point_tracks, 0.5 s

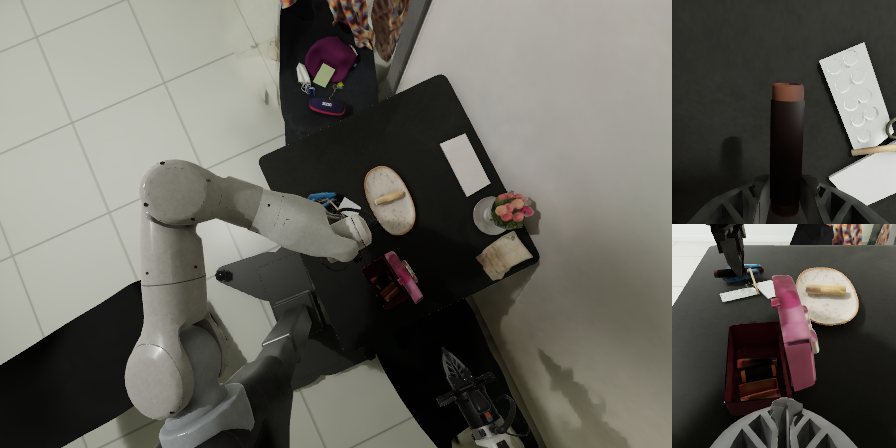R 277 330 715, -37 -75 55, 91 -42 4, 0. L 41 38 840, 7 2 100, -43 -90 5, 14. Camera 940, 1 -7 -100
0: (474.2, 404.6, 0.649)
1: (440.5, 354.7, 0.715)
2: (447.4, 351.2, 0.716)
10: (348.4, 237.7, 0.721)
11: (347.1, 231.4, 0.841)
12: (352.1, 241.6, 0.840)

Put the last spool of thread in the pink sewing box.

10: (363.9, 263.2, 0.710)
11: (363.7, 254.0, 0.830)
12: (366.7, 260.0, 0.829)
